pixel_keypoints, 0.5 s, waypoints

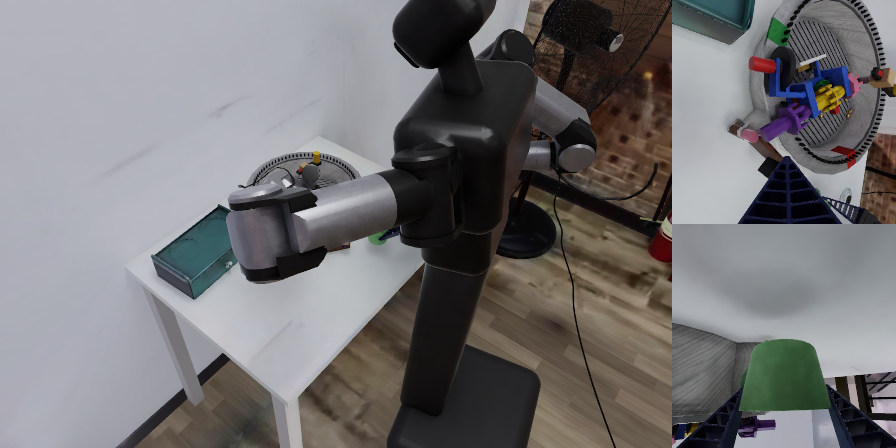R 114 14 1372, -68 64 35, 30 68 -67, 66. L -94 -18 1257, -10 10 99, 33 -94 12, 0. Camera 1044, 1 -72 -70

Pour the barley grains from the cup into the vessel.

R573476513538510502545527522 L463480500
